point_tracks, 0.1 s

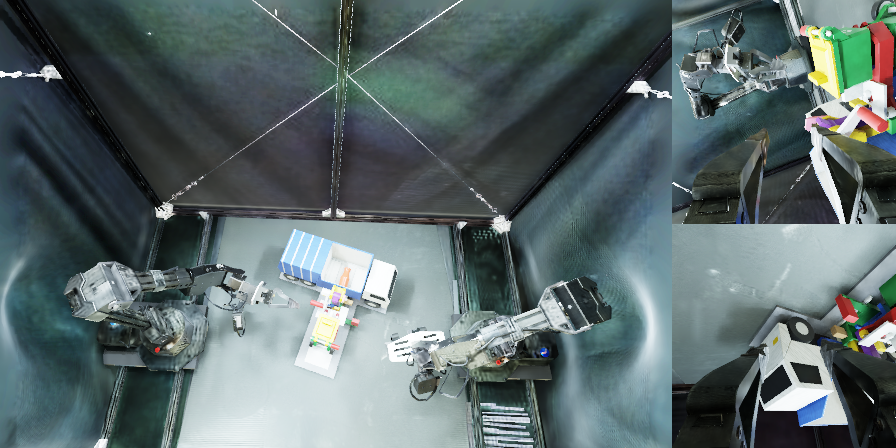R 180 306 1090, -20 8 98, -97 14 -21, 39. L -108 219 1070, 91 42 4, -12 17 98, 34. Camera 1257, 3 -44 -90
0: (419.5, 345.1, 0.973)
1: (412.0, 333.6, 1.096)
2: (391.7, 337.9, 1.083)
10: (254.9, 286.8, 1.065)
11: (295.5, 305.0, 1.096)
12: (295.9, 305.7, 1.044)

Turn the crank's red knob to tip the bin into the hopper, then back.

0: (418.9, 345.8, 0.966)
1: (411.1, 334.4, 1.089)
2: (390.6, 338.4, 1.077)
10: (254.3, 284.1, 1.056)
11: (295.1, 302.7, 1.088)
12: (293.7, 307.2, 1.034)
